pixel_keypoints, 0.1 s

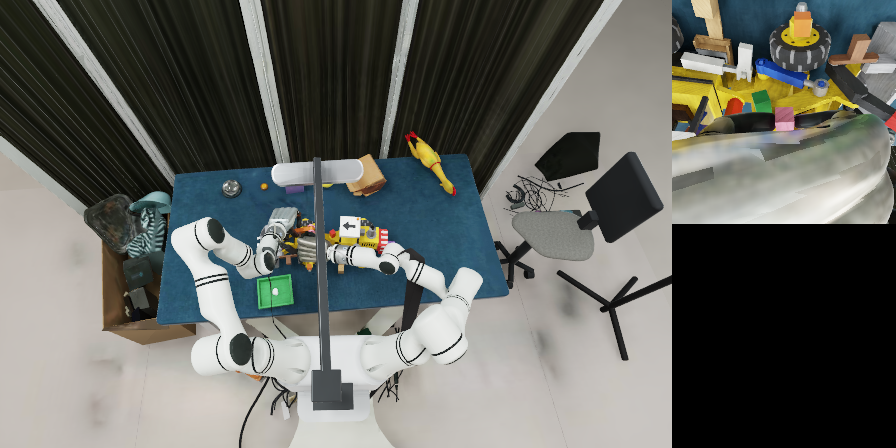R -78 69 1314, -4 -6 100, -100 8 -4, 15, tips -5 93 116, -20 109 146, -18 82 83, -33 77 73, -53 77 67. L -124 24 1344, 47 42 77, -5 -86 50, 13, tips -6 97 131, 14 109 156, 19 77 104, 39 77 99, 54 76 80. Camera 1356, 0 -45 -89

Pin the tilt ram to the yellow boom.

R476538500480530500474532500t500500500i500500500 L442487500463506498463514503t500500500i500500500r500500500
